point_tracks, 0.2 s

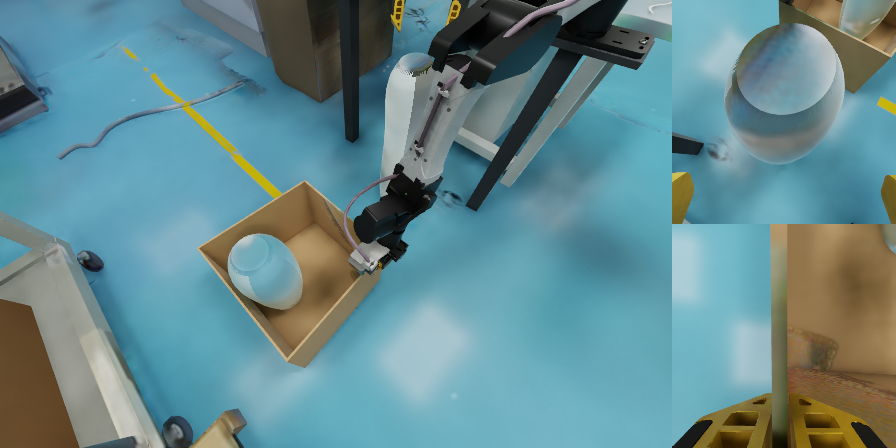R 98 95 690, -18 70 69, -74 -56 37, 5. L 196 -444 629, -14 93 34, -96 -20 17, 94. Camera 870, -7 -50 -87
0: (390.8, 228.9, 0.607)
1: (379.6, 265.2, 0.685)
2: (371.6, 259.1, 0.695)
10: (436.4, -38.3, 0.588)
11: (397.5, 25.8, 0.638)
12: (448.7, 30.0, 0.619)

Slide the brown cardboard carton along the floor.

0: (397.5, 223.8, 0.623)
1: (387.3, 258.2, 0.705)
2: (380.9, 253.6, 0.713)
10: (436.4, -38.4, 0.588)
11: (397.4, 25.8, 0.638)
12: (448.7, 30.0, 0.619)
